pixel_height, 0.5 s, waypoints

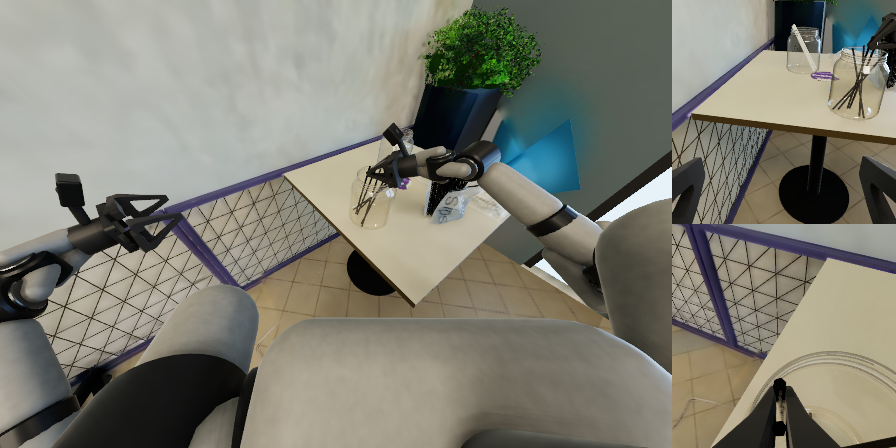R 101 293 493, -79 44 44, 48 -1 88, 5. L -365 267 309, 66 6 75, 75 -1 -66, 89. Base. Camera 498, 0 72 70, 100 0 0

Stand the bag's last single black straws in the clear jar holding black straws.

R371173204500501500512 L168208231500500500499 B500500500
